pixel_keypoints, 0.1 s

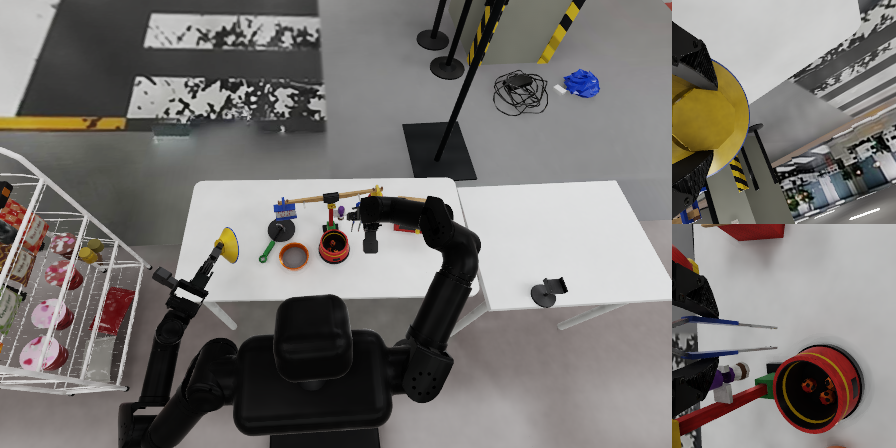R 88 -24 1360, -10 5 99, -99 1 -10, 37. L -430 86 1280, 19 -70 69, 54 -51 -67, 54. Camera 1395, 1 -49 -87

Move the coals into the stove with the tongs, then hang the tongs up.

R530486503530489502518491502 L368574500384532511382538490
